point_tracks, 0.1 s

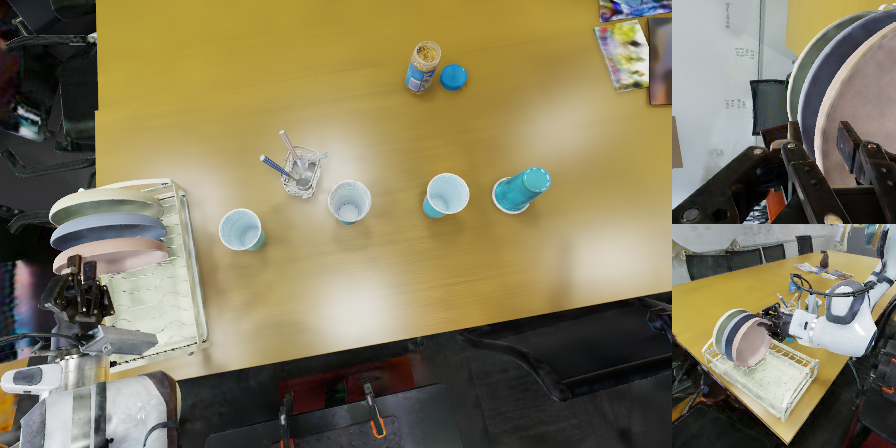R -459 74 615, -25 -89 39, 10 38 92, 32. Camera 864, -2 -22 -98
0: (79.3, 331.4, 0.568)
1: (71.0, 260.5, 0.591)
2: (93.6, 268.3, 0.639)

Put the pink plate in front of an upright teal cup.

0: (77.5, 320.5, 0.579)
1: (69.2, 251.3, 0.601)
2: (90.7, 259.8, 0.649)
